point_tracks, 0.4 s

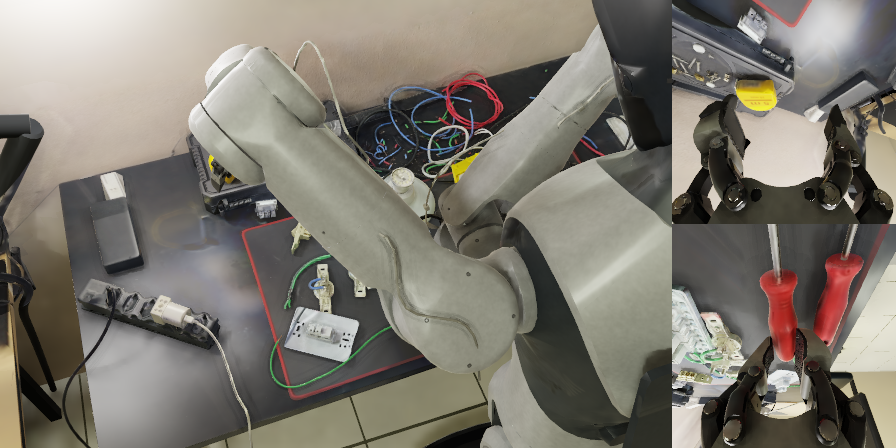R 159 140 1219, -16 59 79, 28 80 -54, 23. L -174 -95 1220, -20 42 89, -61 66 -45, 84. Camera 1119, 0 -57 -82
0: (447.7, 267.2, 1.124)
1: (423.5, 294.4, 1.230)
2: (432.1, 315.4, 1.208)
10: (241.3, 132.3, 1.114)
11: (215.2, 188.4, 1.197)
12: (255.5, 151.0, 1.244)

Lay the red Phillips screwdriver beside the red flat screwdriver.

0: (445.5, 272.4, 1.131)
1: (423.8, 305.2, 1.230)
2: (427.9, 315.0, 1.220)
10: (241.4, 132.2, 1.114)
11: (215.3, 188.5, 1.197)
12: (255.7, 150.9, 1.244)
